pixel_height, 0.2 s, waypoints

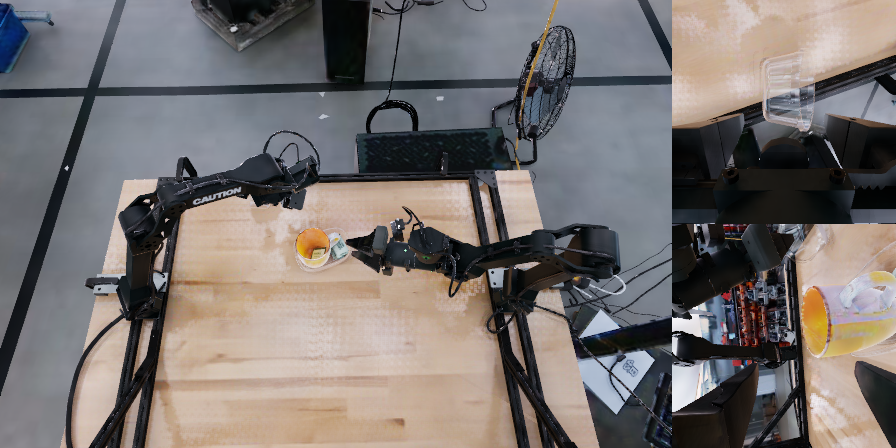R 33 846 309, -95 23 23, 23 97 -5, 63. L -192 876 478, -27 85 45, -93 -34 9, 73. Camera 996, -1 91 40, 100 1 0

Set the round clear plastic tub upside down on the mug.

R354249150500500500501 L265192109500501500501
